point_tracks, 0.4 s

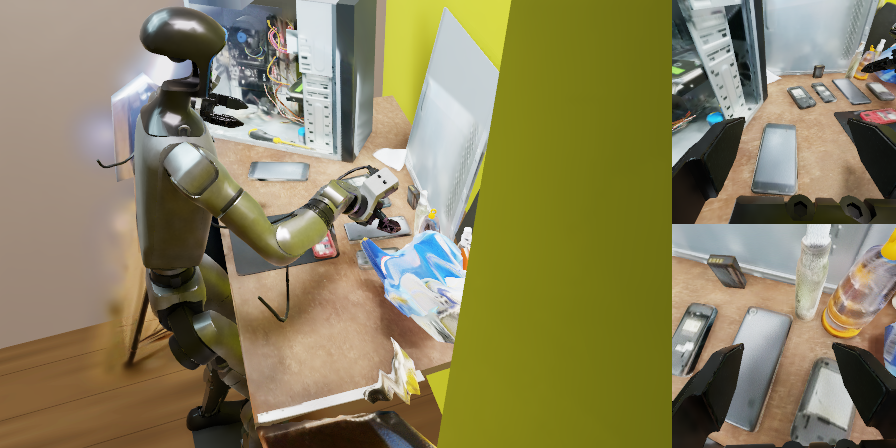R 109 -14 1354, 63 22 75, 50 62 -61, 69. L -222 -257 1499, 97 21 14, -1 60 -80, 82. Camera 917, -1 -78 -63
0: (353.0, 204.0, 1.265)
1: (376.2, 204.9, 1.381)
2: (399.4, 230.6, 1.327)
10: (190.2, 102.7, 1.482)
11: (238.4, 124.8, 1.458)
12: (244.1, 105.0, 1.539)

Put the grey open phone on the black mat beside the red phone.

0: (350.8, 202.1, 1.268)
1: (377.1, 216.0, 1.378)
2: (390.3, 244.6, 1.315)
10: (190.2, 102.7, 1.482)
11: (238.4, 124.8, 1.458)
12: (244.1, 104.9, 1.539)
